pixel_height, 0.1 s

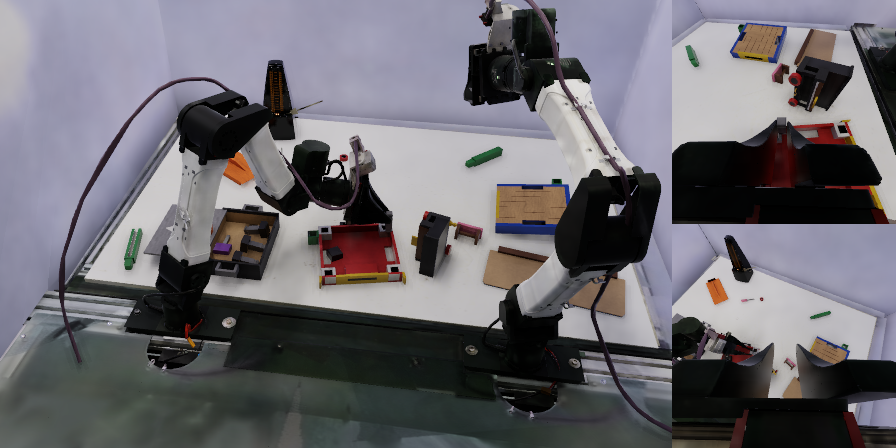R 260 517 1016, -27 37 89, 96 -1 29, 34. L 107 793 1001, 98 18 -1, -1 0 -100, 13. Camera 863, 0 63 77, 100 0 0

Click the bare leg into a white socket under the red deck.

R477091346500500500501 L385212072500496500487
